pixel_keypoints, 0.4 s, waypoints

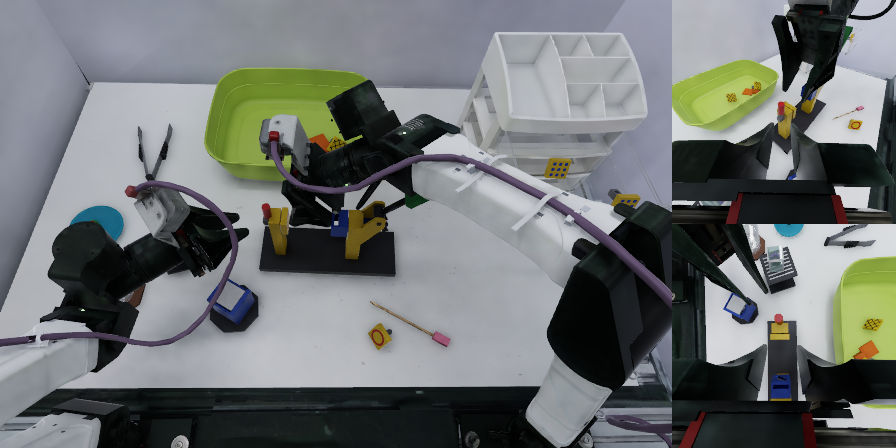R -63 -31 631, -81 25 53, 6 -86 50, 49. L -155 1 607, 79 -51 34, 61 69 -39, 27. Camera 704, 3 -49 -87

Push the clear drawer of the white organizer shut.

R525432474457498471462438475 L324562497406515495389480496
